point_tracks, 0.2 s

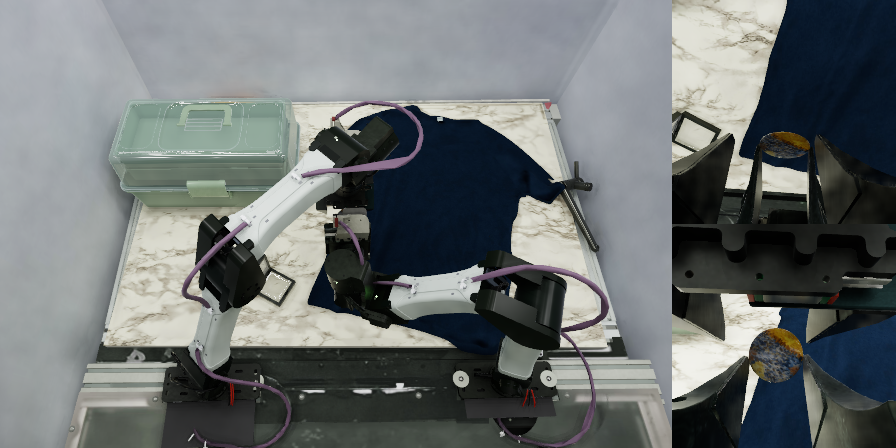R 22 -2 918, -2 -83 56, 100 -3 -1, 42. L 15 -36 920, -5 10 99, 100 -1 5, 60. Camera 961, -1 -49 -87
0: (348.3, 274.2, 0.851)
1: (331.6, 223.5, 0.918)
2: (360.9, 222.7, 0.917)
10: (347.1, 198.2, 0.801)
11: (361.9, 206.8, 0.922)
12: (324.0, 207.3, 0.918)

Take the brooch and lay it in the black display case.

0: (348.4, 274.2, 0.851)
1: (333.0, 223.5, 0.918)
2: (359.6, 222.7, 0.917)
10: (348.1, 200.0, 0.802)
11: (364.8, 206.7, 0.922)
12: (327.1, 207.7, 0.921)
